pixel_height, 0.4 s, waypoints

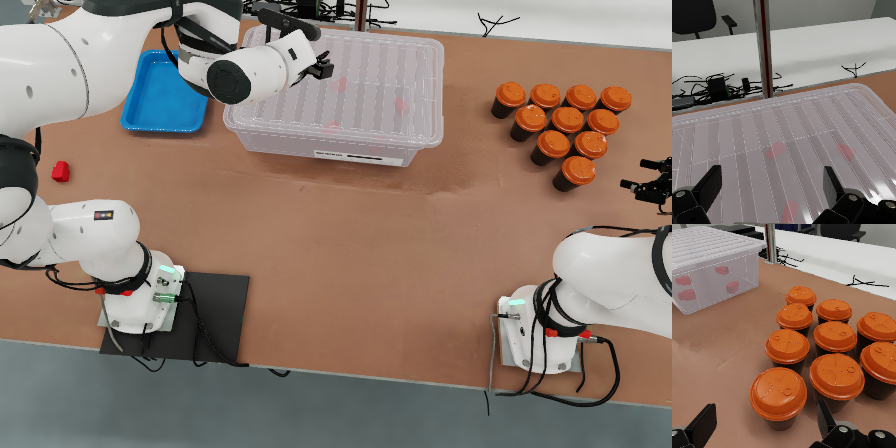R 773 850 484, -53 57 62, 76 0 65, 88. L -53 679 691, 33 58 74, 91 0 -41, 89. Camera 1038, 1 93 37, 100 -1 0

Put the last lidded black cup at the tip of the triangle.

R631172189500500500501 L311058359500500500501
